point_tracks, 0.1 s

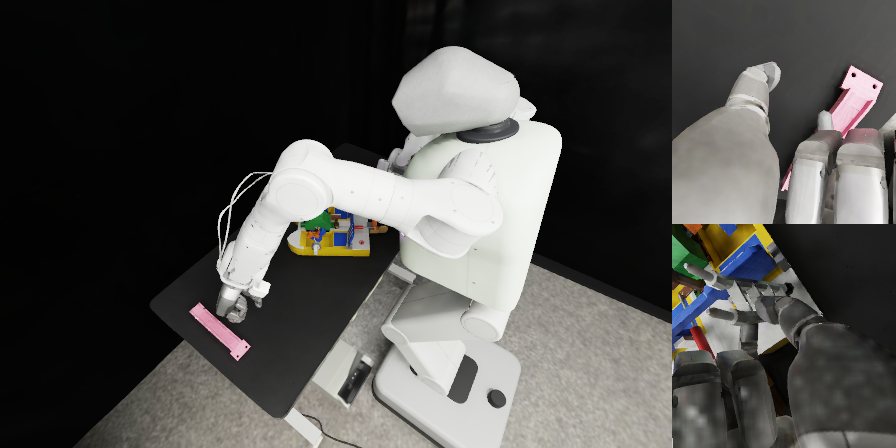R 116 -90 1206, -86 22 45, 2 -88 48, 6, tips -39 -88 191, -40 -102 193, -24 -79 96, -4 -83 91, 16 -88 80. L -254 260 885, 37 70 61, -79 58 -19, 56, tips -50 63 200, -50 130 200, -25 76 100, -5 79 94, 14 83 85. Camera 935, 0 -67 -74
0: (393.5, 193.5, 1.152)
1: (365.1, 204.3, 1.200)
2: (365.0, 198.9, 1.213)
3: (-0.039, -0.088, 0.191)
4: (-0.040, -0.102, 0.193)
5: (-0.024, -0.079, 0.096)
6: (-0.004, -0.083, 0.091)
7: (0.016, -0.088, 0.080)
10: (225.3, 289.2, 0.812)
11: (238.5, 320.8, 0.878)
12: (260.3, 304.3, 0.893)
13: (-0.050, 0.063, 0.200)
14: (-0.050, 0.130, 0.200)
15: (-0.025, 0.076, 0.100)
16: (-0.005, 0.079, 0.094)
17: (0.014, 0.083, 0.085)

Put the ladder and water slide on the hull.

0: (393.6, 193.6, 1.153)
1: (365.1, 203.8, 1.202)
2: (365.0, 199.6, 1.211)
3: (-0.039, -0.088, 0.192)
4: (-0.040, -0.101, 0.193)
10: (222.6, 290.7, 0.814)
11: (235.5, 323.2, 0.877)
12: (257.9, 306.1, 0.894)
13: (-0.050, 0.064, 0.200)
